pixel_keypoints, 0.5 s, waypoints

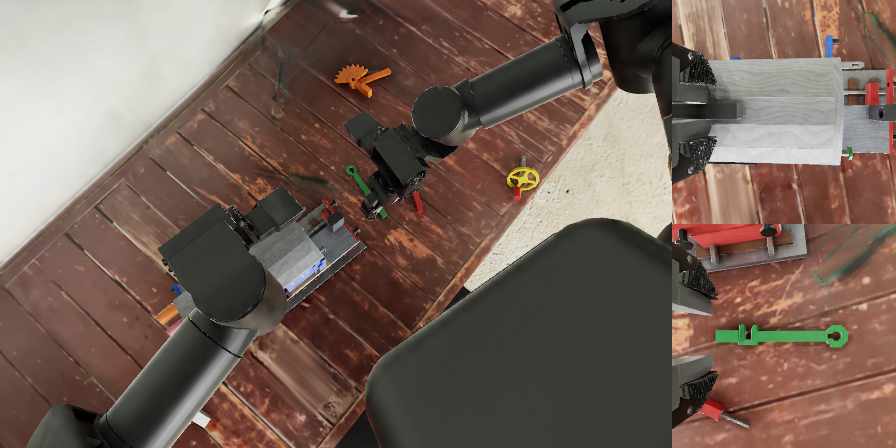R 104 -40 941, -1 28 96, 83 -53 16, 38. L -156 88 759, 0 27 96, 63 75 -21, 14. Camera 953, 0 -27 -96

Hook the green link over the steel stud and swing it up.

R554454545535493539558470540 L395556500415581502407569498
